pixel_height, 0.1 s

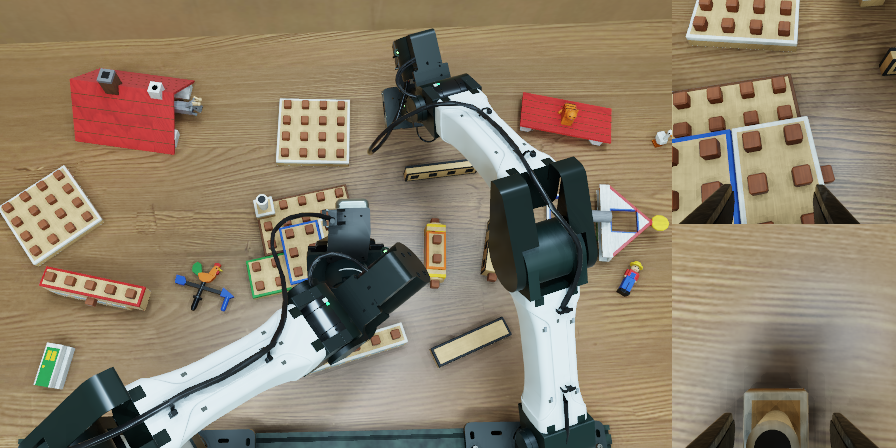R 124 862 527, -8 86 50, 99 1 15, 40. L 14 766 251, -3 66 75, 100 0 4, 32. Camera 906, 0 94 34, 100 0 0

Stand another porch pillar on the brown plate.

R404110041499499500500 L344240139500500500501
